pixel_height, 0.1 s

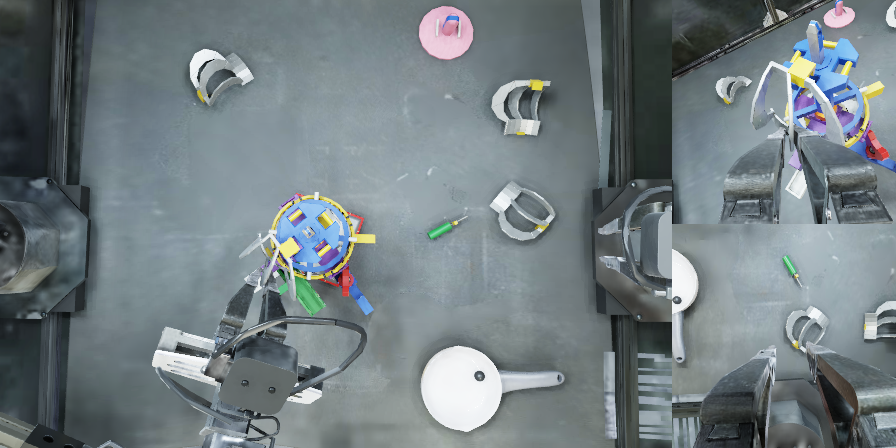R 283 481 6, -42 91 2, 1 -2 100, 22. L -73 482 -29, 15 51 85, 92 24 -31, 2. Camera 721, 0 100 6, 100 0 0

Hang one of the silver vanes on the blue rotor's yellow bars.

R612245240500500500501 L263280231501501502498
